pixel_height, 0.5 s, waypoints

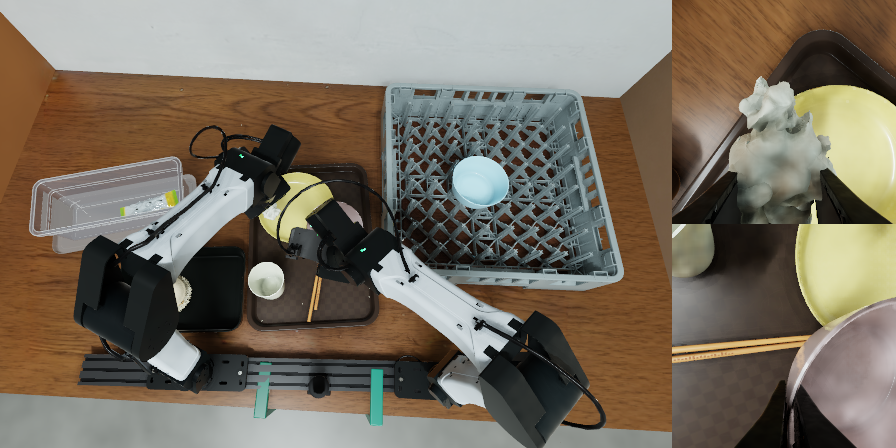R -11 731 208, -30 91 28, 21 -22 95, 5. L -157 723 335, -20 93 32, 77 -6 64, 35. Camera 841, 1 94 35, 100 -1 0

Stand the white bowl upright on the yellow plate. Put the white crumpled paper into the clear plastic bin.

R282221065496531495495 L181191144489441478465
